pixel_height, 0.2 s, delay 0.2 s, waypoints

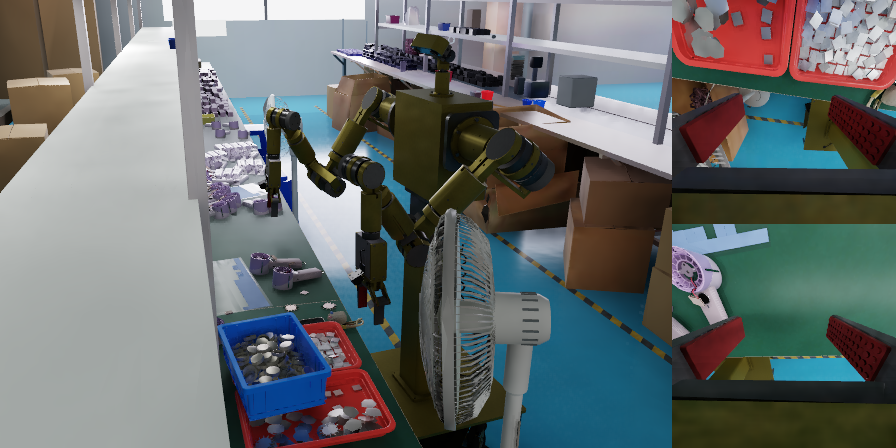R -228 736 2143, -6 100 3, -24 -4 97, 83. L 82 723 1344, 1 100 -2, -36 2 93, 83. Camera 891, 0 34 94, 100 0 0

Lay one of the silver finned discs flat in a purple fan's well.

R275235098506526522500 L370315169
